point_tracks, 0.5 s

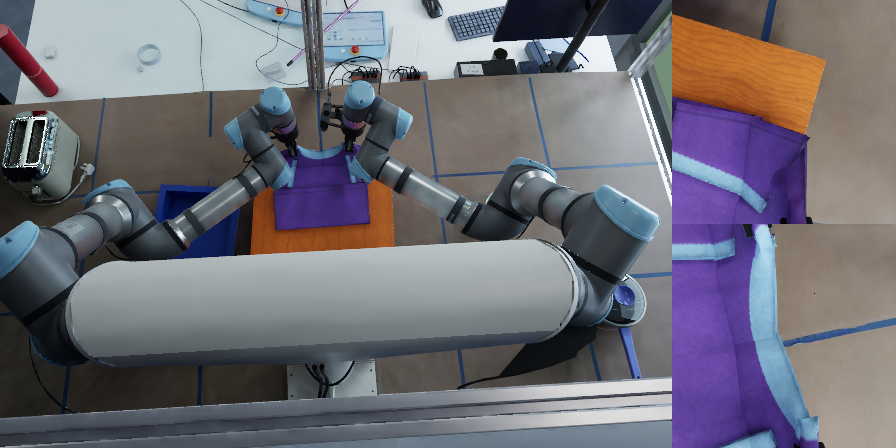R 42 -261 1667, -7 27 96, 15 -95 28, 12. L -139 -245 1666, 8 27 96, -25 -93 28, 12. Camera 1624, -1 -36 -93
0: (352.8, 126.2, 1.552)
1: (348.2, 147.6, 1.663)
2: (349.6, 138.7, 1.672)
10: (286.7, 131.6, 1.551)
11: (291.8, 143.6, 1.670)
12: (294.1, 152.4, 1.661)

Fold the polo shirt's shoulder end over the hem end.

0: (362.5, 155.3, 1.438)
1: (352.0, 160.1, 1.555)
2: (352.5, 153.4, 1.554)
10: (280.0, 161.7, 1.436)
11: (289.9, 158.8, 1.552)
12: (291.1, 165.4, 1.554)
